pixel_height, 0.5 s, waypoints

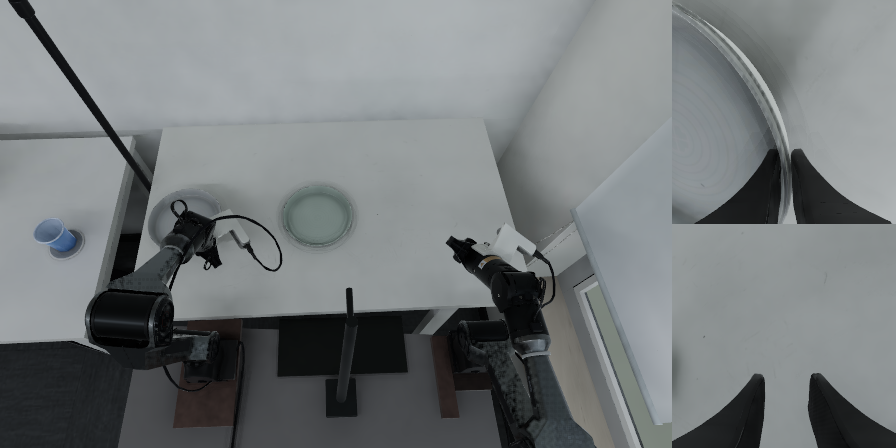R 287 799 366, -9 74 67, 82 44 -37, 23. L -319 893 417, -25 93 28, 57 38 -73, 5. Camera 952, 1 88 47, 100 -1 0

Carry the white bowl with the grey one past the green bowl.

R463249153500500499502 L204241066503501501495
